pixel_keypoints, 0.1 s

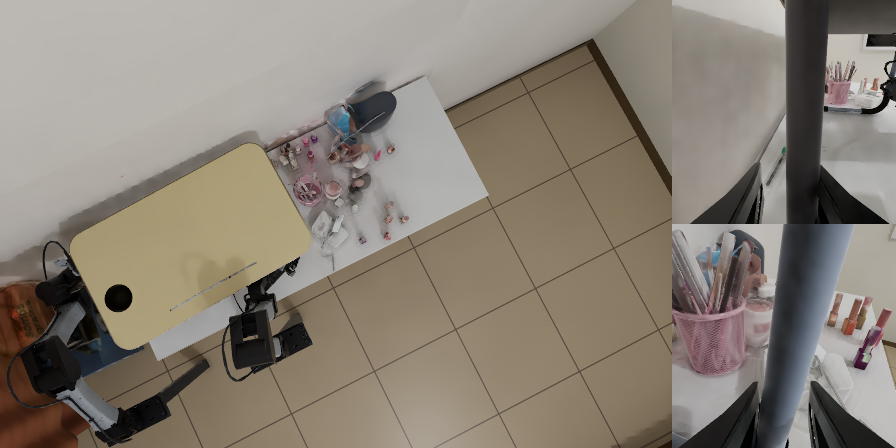R -113 61 1367, 67 -71 20, 74 65 -17, 32. L -676 68 1330, 78 -63 0, 63 77 -9, 32. Camera 1466, 1 -9 -100

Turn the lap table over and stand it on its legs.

R435571491455515484470538489 L245571500283547500270520501
